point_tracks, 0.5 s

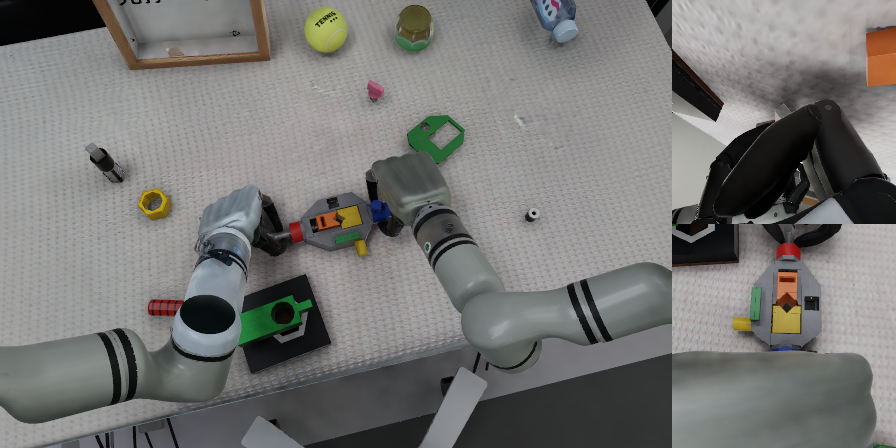R 62 -16 805, -48 42 77, -29 -91 31, 28, tips -16 97 109, -32 121 134, -29 87 77, -41 86 60, -60 81 54. L -76 17 793, 74 21 64, -26 -80 55, 12, tips 14 97 106, 40 108 135, 36 84 80, 49 85 63, 64 81 53. Camera 770, 0 -32 -95
0: (429.9, 171.6, 0.712)
1: (384.4, 227.7, 0.798)
2: (373.9, 197.7, 0.812)
3: (-0.016, 0.097, 0.109)
4: (-0.032, 0.121, 0.134)
5: (-0.029, 0.087, 0.077)
6: (-0.041, 0.086, 0.060)
7: (-0.060, 0.081, 0.054)
10: (207.1, 218.0, 0.716)
11: (279.9, 227.0, 0.802)
12: (284.6, 245.5, 0.784)
13: (0.014, 0.097, 0.106)
14: (0.040, 0.108, 0.135)
15: (0.036, 0.084, 0.080)
16: (0.049, 0.085, 0.063)
17: (0.064, 0.081, 0.053)

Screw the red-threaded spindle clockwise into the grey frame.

0: (429.7, 172.0, 0.712)
1: (381.0, 219.2, 0.802)
2: (376.7, 206.6, 0.808)
3: (-0.016, 0.097, 0.110)
10: (210.7, 238.9, 0.705)
11: (279.9, 229.5, 0.796)
12: (283.4, 242.8, 0.792)
13: (0.015, 0.097, 0.106)
